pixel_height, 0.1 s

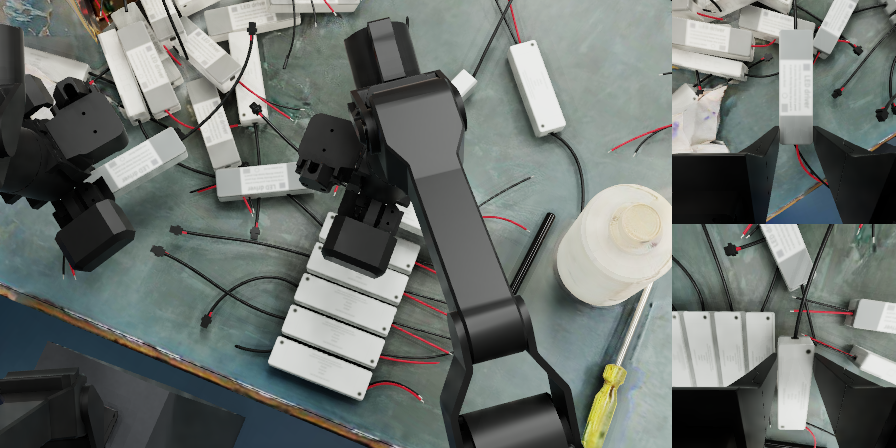R 39 935 250, -12 99 1, 35 3 94, 27. L -239 900 254, 23 96 13, 55 -2 -83, 27. Camera 997, 0 97 23, 100 0 0

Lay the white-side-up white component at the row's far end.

R374195062500500500492 L093183096500500500493
